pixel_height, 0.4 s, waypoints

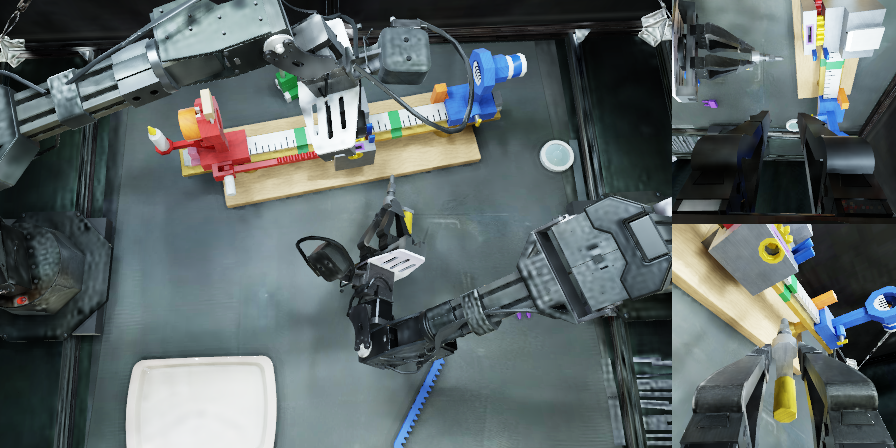R 80 792 246, 11 20 97, 52 -84 12, 20. L 23 607 300, 39 92 4, -9 -1 100, 20. Camera 885, 0 96 27, 100 0 0

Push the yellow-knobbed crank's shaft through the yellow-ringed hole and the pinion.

R372212098522478551480 L356122277500500500500
